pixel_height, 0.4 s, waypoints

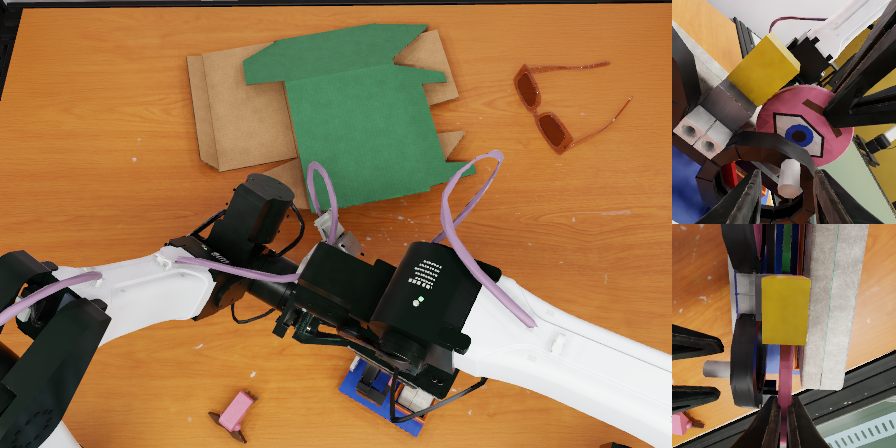R 62 693 147, 4 100 8, 86 1 -51, 6. L 19 730 180, 86 12 -49, -26 -73 -63, 28. Camera 850, -2 92 40, 100 2 0

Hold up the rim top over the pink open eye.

R407354157500500500494 L365331124502500499495
